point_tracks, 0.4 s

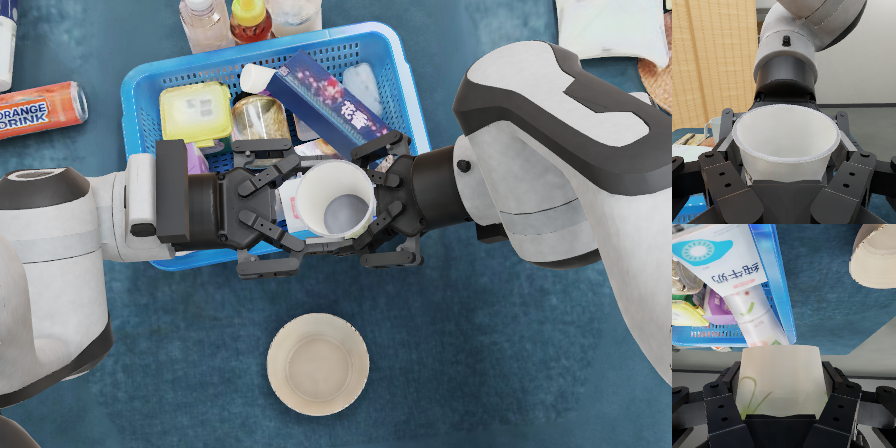R 0 -9 870, -83 21 52, 8 96 -26, 57. L -6 -20 821, 100 -7 3, 7 95 -29, 69. Camera 1031, 0 -29 -96
0: (439.4, 189.0, 0.808)
1: (333.4, 180.2, 0.880)
2: (339.2, 251.1, 0.860)
10: (207.6, 211.5, 0.817)
11: (333.4, 247.1, 0.808)
12: (327.0, 161.4, 0.834)

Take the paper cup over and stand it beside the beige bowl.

0: (440.9, 189.6, 0.809)
1: (335.0, 180.3, 0.881)
2: (340.3, 250.9, 0.861)
10: (207.7, 211.6, 0.817)
11: (334.0, 255.2, 0.806)
12: (326.4, 153.9, 0.836)
